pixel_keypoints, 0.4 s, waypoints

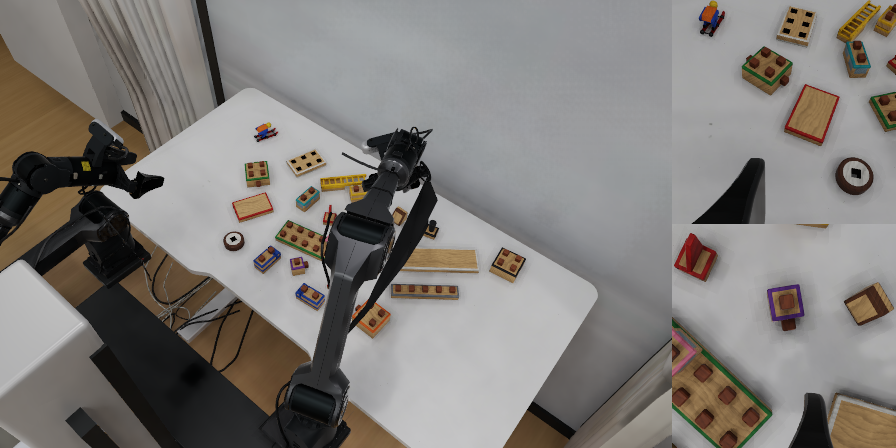R 124 -77 1295, -4 31 95, 96 -24 12, 54. L -403 -115 1201, 62 -10 78, 71 51 -49, 100. Camera 1182, 0 -61 -79

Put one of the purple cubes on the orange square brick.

R541464634519503616547488623
